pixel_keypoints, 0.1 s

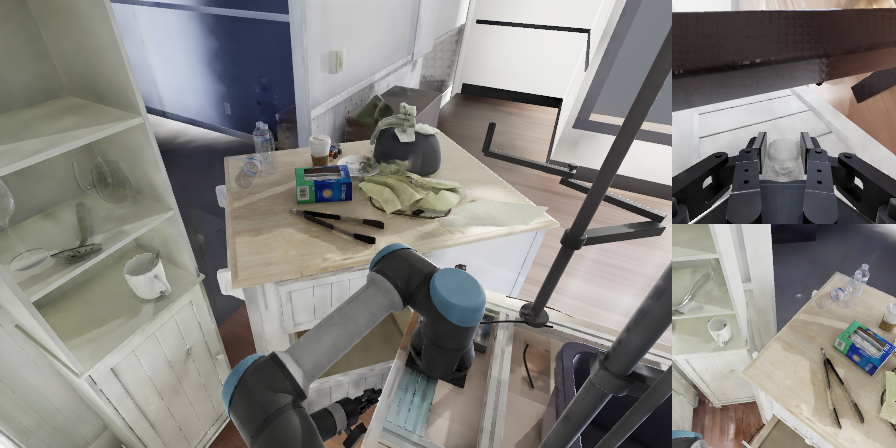R 122 531 1099, 74 -3 67, -39 79 47, 30. Camera 1344, 0 -80 -60

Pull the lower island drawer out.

R511785492542760499539765486
